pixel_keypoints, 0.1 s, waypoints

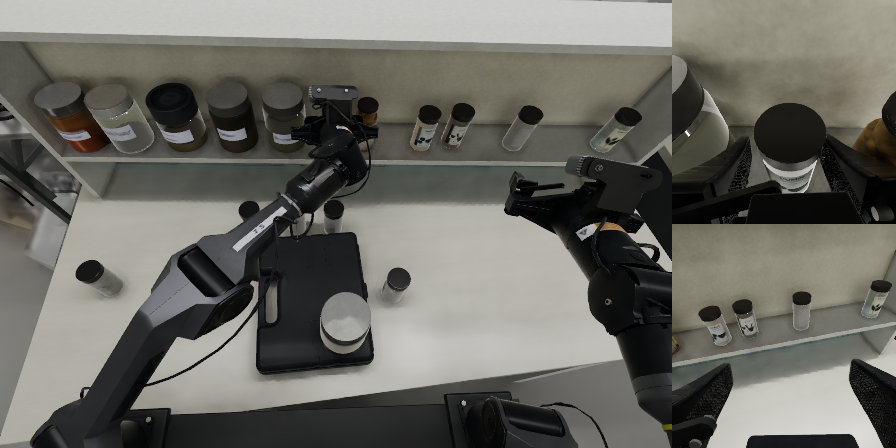R 320 -54 497, 14 -56 81, 98 18 -5, 99. L -10 -209 694, -11 -51 86, 99 -5 10, 59. Camera 694, 3 -51 -86

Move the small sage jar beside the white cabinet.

R754516499674434500758456500 L503370491516346492477347494
